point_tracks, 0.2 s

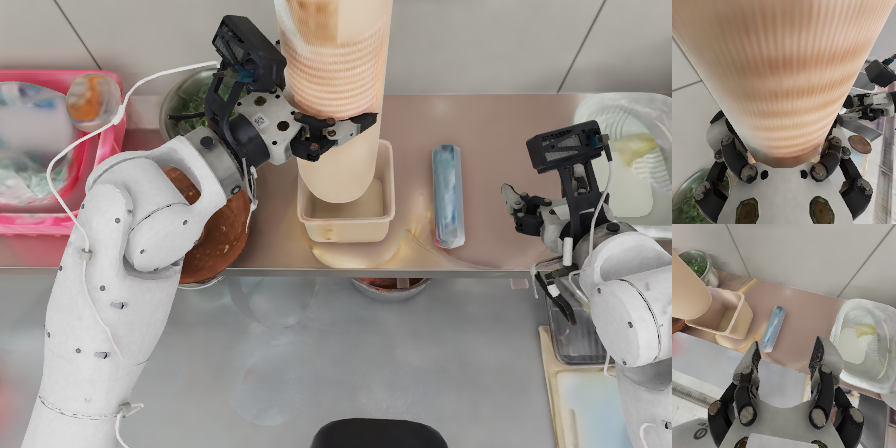R 245 -50 732, -20 -54 82, 96 -26 6, 71. L 3 -154 641, 78 -58 26, 63 70 -33, 106. Camera 1324, -5 -38 -92
0: (587.6, 237.4, 0.633)
1: (499.4, 192.8, 0.729)
2: (569.0, 173.6, 0.734)
10: (248.3, 141.2, 0.610)
11: (376.9, 118.6, 0.620)
12: (303.0, 46.1, 0.662)

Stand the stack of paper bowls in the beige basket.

0: (587.5, 237.3, 0.633)
1: (499.0, 192.8, 0.729)
2: (569.1, 173.5, 0.734)
10: (251.9, 140.1, 0.621)
11: (366.5, 105.2, 0.634)
12: (317.4, 55.9, 0.662)
